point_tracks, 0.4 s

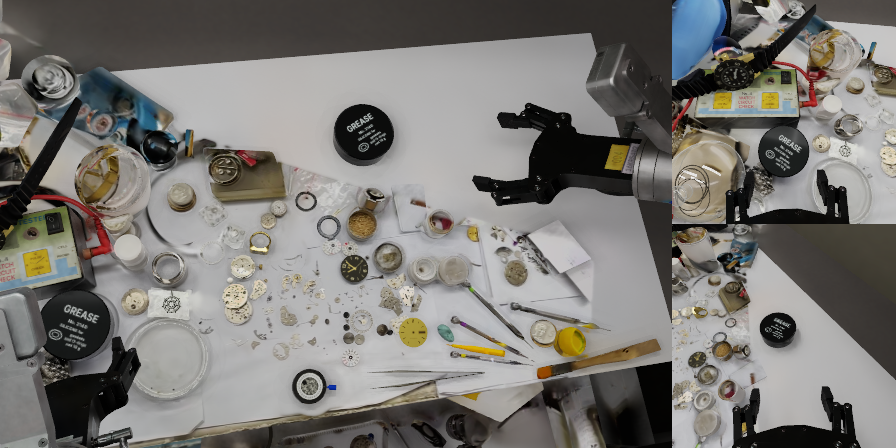R 167 -73 691, -79 -16 59, 40 -87 29, 68. L -233 126 611, -26 -39 88, 95 -24 18, 70. Camera 702, 12 -27 -96
0: (624.2, 165.0, 0.620)
1: (486.3, 189.7, 0.678)
2: (514.8, 116.1, 0.704)
10: (62.9, 457.5, 0.505)
11: (125.4, 351.0, 0.619)
12: (22.6, 378.6, 0.602)

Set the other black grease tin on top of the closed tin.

0: (624.2, 164.9, 0.620)
1: (486.1, 190.3, 0.678)
2: (515.0, 115.5, 0.704)
10: (60.4, 447.3, 0.510)
11: (122.4, 343.2, 0.624)
12: (20.1, 370.8, 0.608)
